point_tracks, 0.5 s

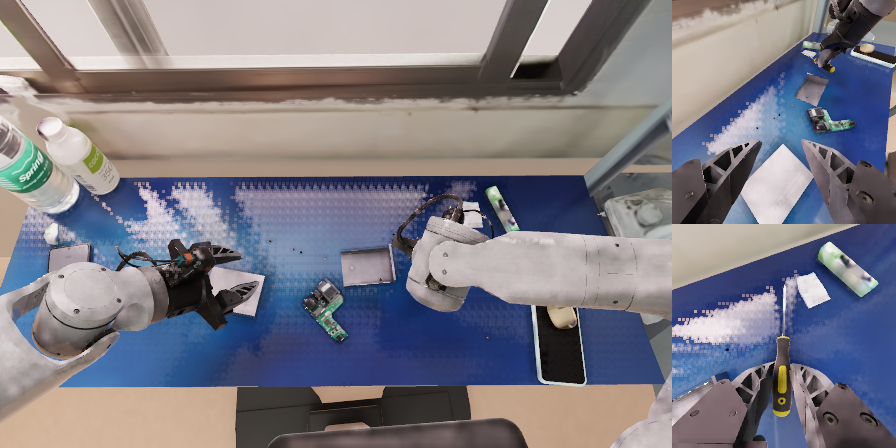R 171 61 799, 15 3 99, 91 38 -15, 21. L -148 76 716, 59 -10 80, 55 77 -31, 48. Camera 794, 0 -37 -93
0: (436.3, 261.5, 0.681)
1: (420.8, 253.5, 0.802)
2: (442.6, 262.5, 0.796)
10: (178.4, 287.5, 0.620)
11: (254.3, 288.9, 0.706)
12: (233.4, 254.5, 0.727)

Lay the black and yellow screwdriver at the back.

0: (382.6, 232.2, 0.658)
1: (367.7, 230.8, 0.778)
2: (379.1, 230.1, 0.778)
10: (178.4, 287.3, 0.620)
11: (254.2, 288.7, 0.706)
12: (233.5, 254.5, 0.727)
